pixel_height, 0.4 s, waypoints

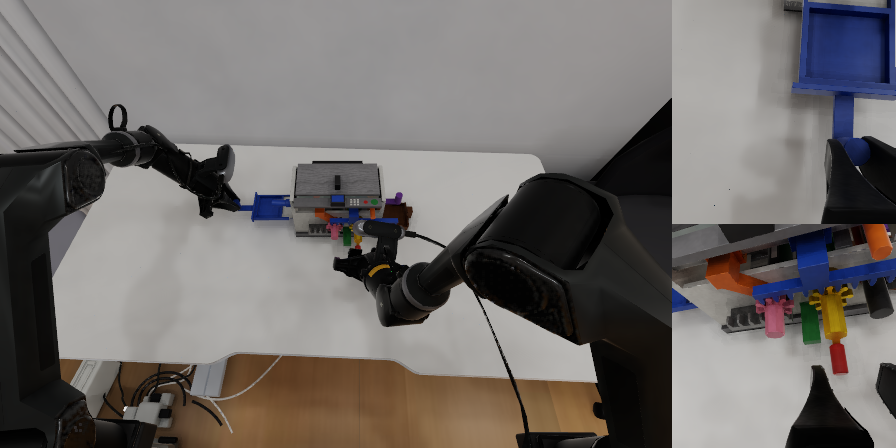R 54 602 315, -18 68 71, 97 25 1, 39. L -238 622 461, 51 86 4, 9 0 -100, 16. Camera 684, 0 84 54, 100 0 0

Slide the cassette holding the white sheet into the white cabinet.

R363255082500500500499 L241203065501501501484
